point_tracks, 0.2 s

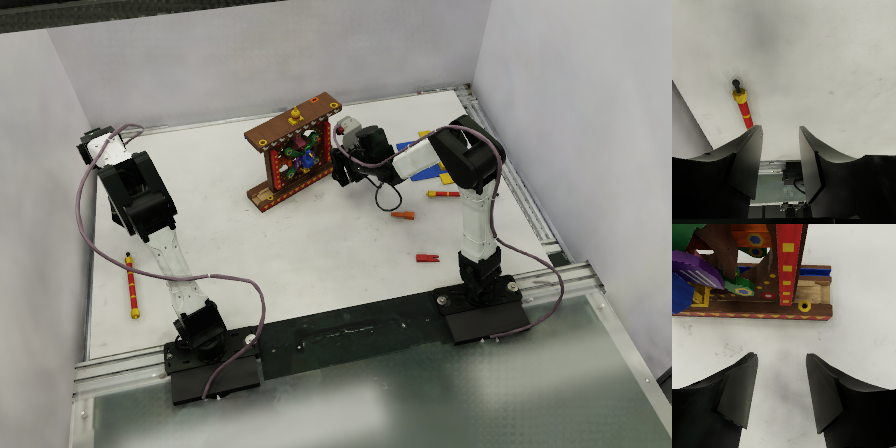R 19 -145 1495, -56 -20 81, 76 -51 40, 49. L -465 3 1342, 4 57 82, 95 -27 14, 36. Camera 1148, 0 -62 -78
0: (370.5, 175.2, 1.398)
1: (333.3, 175.7, 1.482)
2: (352.8, 163.5, 1.509)
10: (123.2, 194.7, 1.243)
11: (152.9, 222.2, 1.345)
12: (129.2, 228.7, 1.338)

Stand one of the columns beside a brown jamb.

0: (370.2, 174.6, 1.397)
1: (332.7, 174.8, 1.480)
2: (352.6, 162.5, 1.508)
10: (109.8, 215.5, 1.234)
11: (138.3, 251.6, 1.318)
12: (113.5, 257.5, 1.308)
